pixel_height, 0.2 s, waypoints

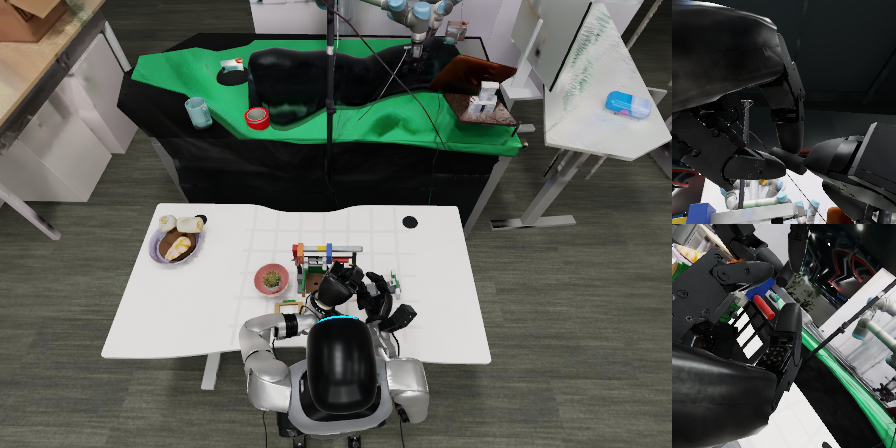R 75 922 448, -56 -63 53, 48 27 83, 28, tips -9 70 128, 0 108 126, -44 50 62. L 48 897 465, 48 24 84, -65 75 15, 11, tips -14 -78 124, -12 -99 123, -52 -47 58. Camera 1138, -1 82 57, 100 1 0

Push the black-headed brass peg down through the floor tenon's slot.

R362275226500501499497t500500500i500500500 L356270241500500500489i500500500
